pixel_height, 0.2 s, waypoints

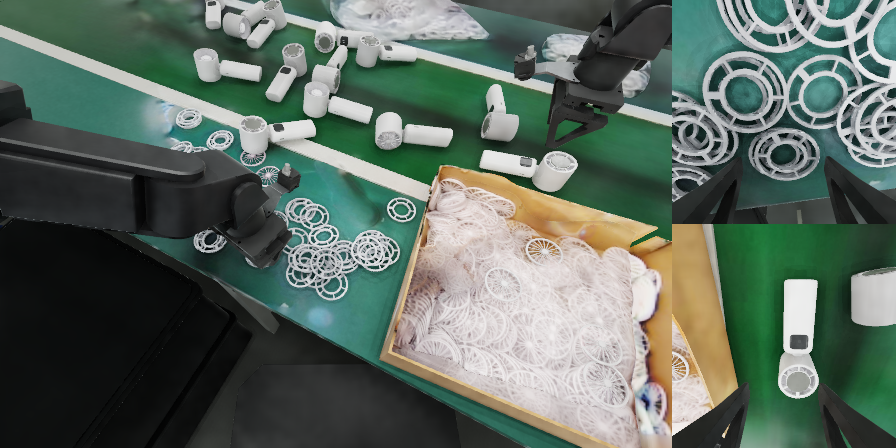R 355 342 375, 2 100 -2, 38 1 92, 54. L -125 442 211, 0 100 0, 79 0 -61, 63. Base. Camera 467, 0 86 50, 100 0 0

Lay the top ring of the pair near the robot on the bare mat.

R563129136500500500501 L259248024500500500499 B500500500
